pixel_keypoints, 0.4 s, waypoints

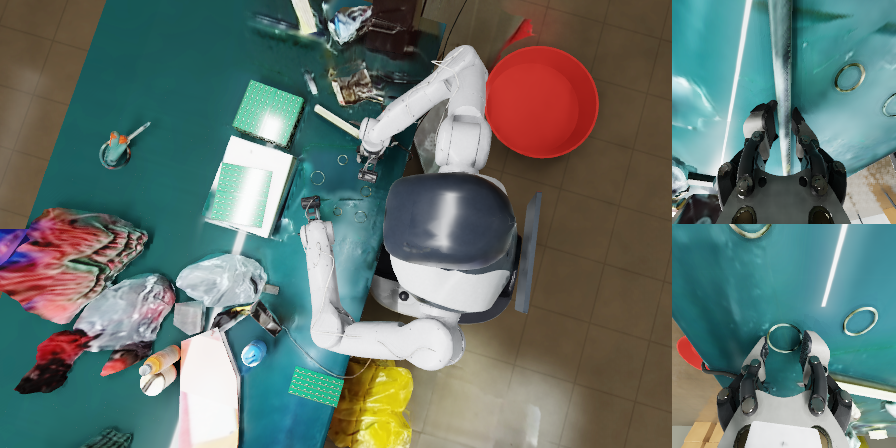R 124 -252 1514, -3 21 98, -97 -25 2, 47. L -62 8 1491, -3 -11 99, 99 -16 1, 18. Camera 1505, 0 -7 -100

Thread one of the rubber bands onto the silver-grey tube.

R531387470535412470520407470 L482522462486510464480511464
